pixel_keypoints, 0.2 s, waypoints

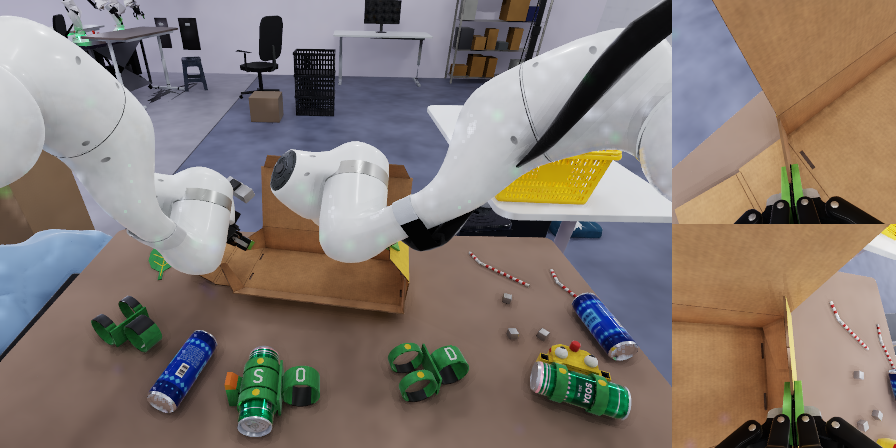R 124 48 815, 60 36 71, 79 -42 -45, 4. L -219 49 928, 36 32 88, 80 38 -47, 4. Camera 595, 1 -84 -54

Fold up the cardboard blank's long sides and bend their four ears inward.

R524510507549543506556539510 L381507501414531502410528498
